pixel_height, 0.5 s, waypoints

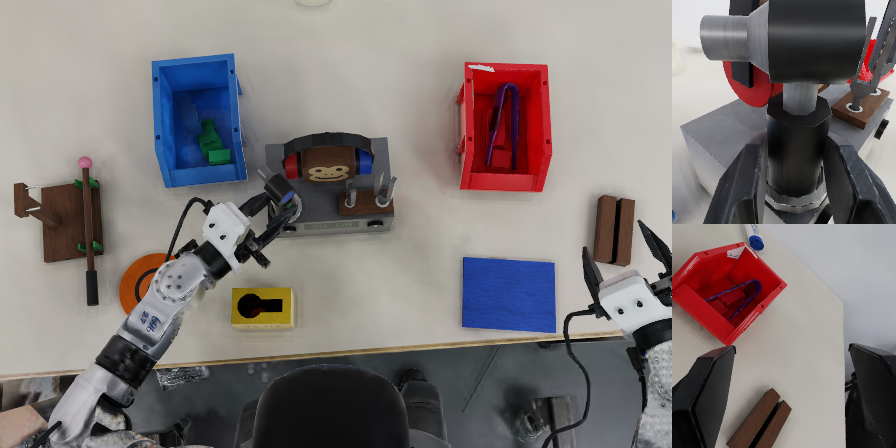R 325 740 175, -18 26 95, 74 -60 31, 62. L -70 817 250, 72 12 68, 69 -3 -72, 28. Camera 922, 0 97 26, 100 0 0

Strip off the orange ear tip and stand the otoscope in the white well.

R615244182500500500501 L282203102499500500513
